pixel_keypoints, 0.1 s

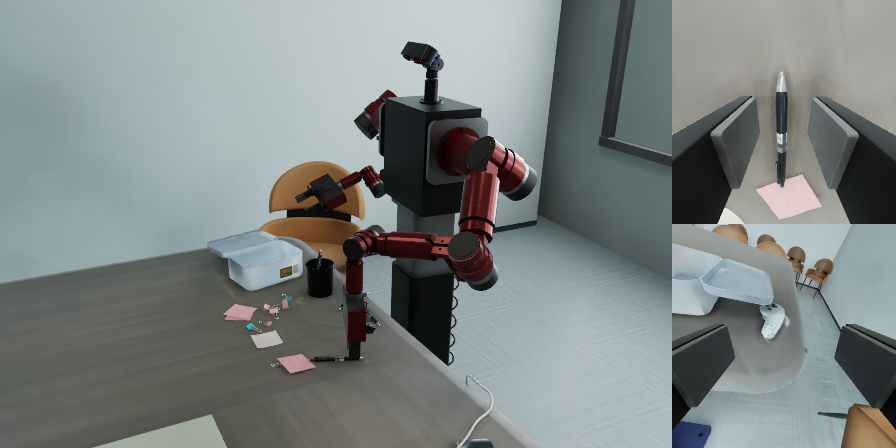R -121 -71 2383, -87 47 -16, -43 -55 71, 78. L 45 318 1617, 0 94 34, 7 34 -94, 35. Camera 890, 0 -94 -34

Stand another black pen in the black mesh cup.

L518630503519699506517685501
